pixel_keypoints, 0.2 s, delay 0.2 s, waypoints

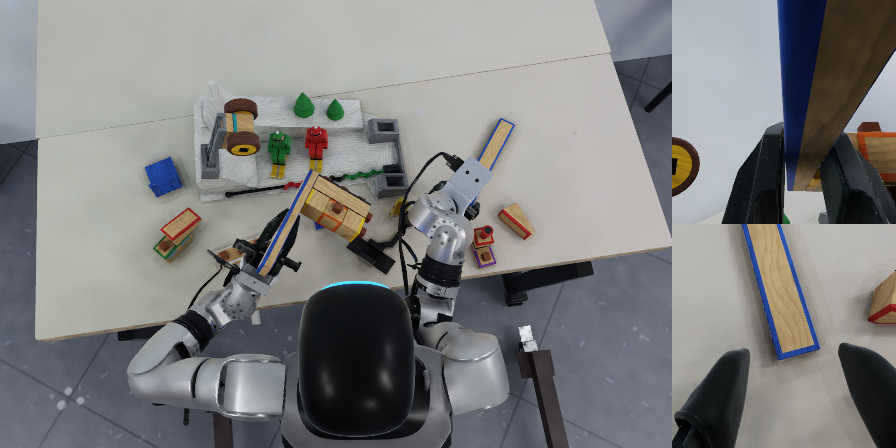R 227 -50 1029, 49 -25 83, 72 65 -23, 50. L -69 -8 857, 50 -78 -37, 86 49 13, 16. Camera 1013, 0 -31 -95

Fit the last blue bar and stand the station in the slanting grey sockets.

R606480505611437505644476505 L418581499461497498448486500
